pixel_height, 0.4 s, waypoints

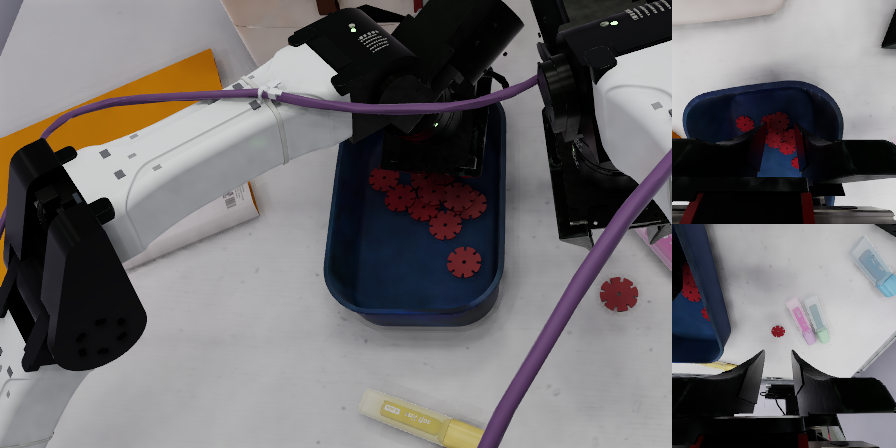R 65 594 292, 4 96 26, 100 -3 -1, 41. L -79 662 423, 5 88 47, 97 6 -23, 42. Camera 689, -24 85 47, 96 27 0

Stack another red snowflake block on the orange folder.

R618227095500500500499 L443162022500500499501
